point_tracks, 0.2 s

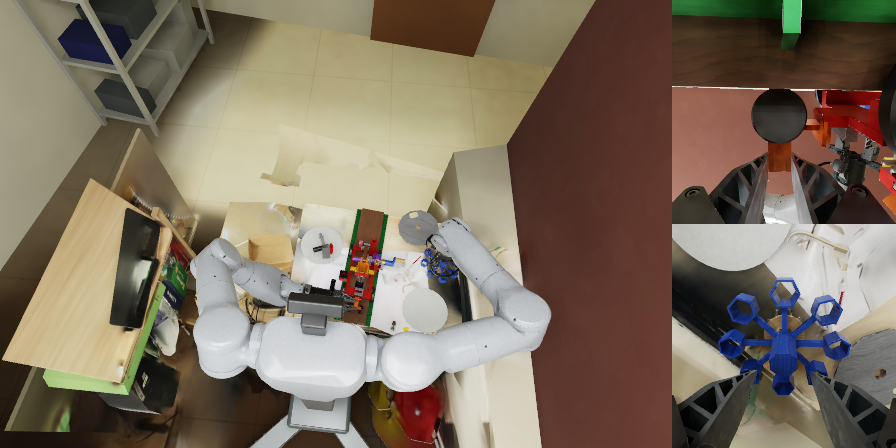R 372 114 1343, 16 31 94, -70 -63 33, 42. L 65 268 1300, 98 19 -7, 20 -85 49, 16. Camera 1355, 2 -48 -88
0: (447.7, 248.6, 1.231)
1: (451.1, 263.2, 1.333)
2: (436.9, 251.3, 1.353)
10: (320.2, 297.0, 1.308)
11: (356.3, 299.3, 1.309)
12: (354.4, 309.5, 1.291)

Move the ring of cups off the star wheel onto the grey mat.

0: (447.2, 249.5, 1.240)
1: (450.8, 264.0, 1.342)
2: (436.6, 252.1, 1.363)
10: (320.2, 297.0, 1.308)
11: (355.9, 301.5, 1.305)
12: (354.8, 307.2, 1.295)
